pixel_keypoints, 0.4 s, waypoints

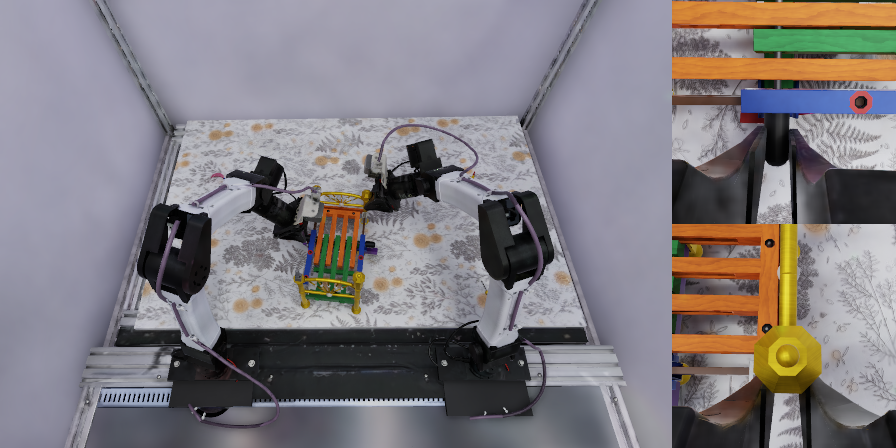R 83 -54 1020, -86 16 49, 12 -87 49, 15. L -82 30 1009, 71 44 56, -13 85 -50, 15. Camera 949, -2 -51 -86

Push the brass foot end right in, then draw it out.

R575457497531477499531467492 L431486500467522504470513496
